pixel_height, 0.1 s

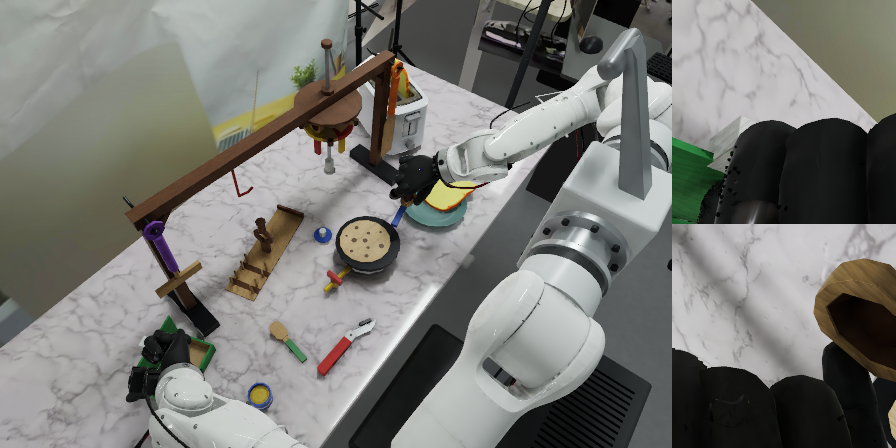R 174 926 760, -7 98 -16, 90 -1 -44, 28, tips 17 -133 209, 30 -156 194, 12 -122 113, 25 -126 115, 25 -115 98. L -387 894 334, -94 35 -3, 9 33 94, 89, tips -53 110 197, -49 225 197, -8 130 109, -4 126 98, 9 126 85. Camera 1052, 0 81 59, 100 0 0

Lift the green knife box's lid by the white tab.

R402200129500502501472t499500500i500499501 L130358158501500500503t500500500i501499500
